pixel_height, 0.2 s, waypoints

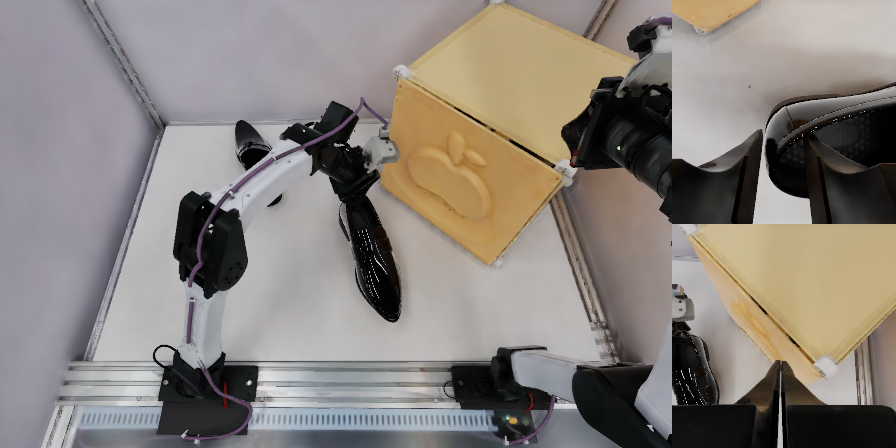R 303 381 367, -6 37 93, 100 -1 7, 0. L 34 724 505, 59 79 15, 29 -3 -96, 31. Camera 859, -2 86 51, 100 3 0

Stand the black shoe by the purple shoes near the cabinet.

R571128479 L367201115498523499469
